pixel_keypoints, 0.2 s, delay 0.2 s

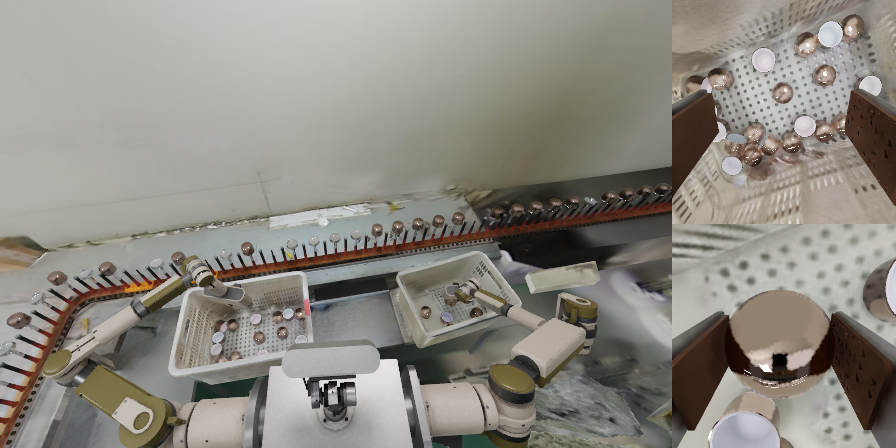R 574 368 1397, 5 43 90, 100 4 -8, 52. L -378 319 1119, 8 50 86, 98 11 -15, 73. Camera 1379, -3 -67 -74

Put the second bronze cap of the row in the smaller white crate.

R621607513607614512619614512 L394607501416622502396617500
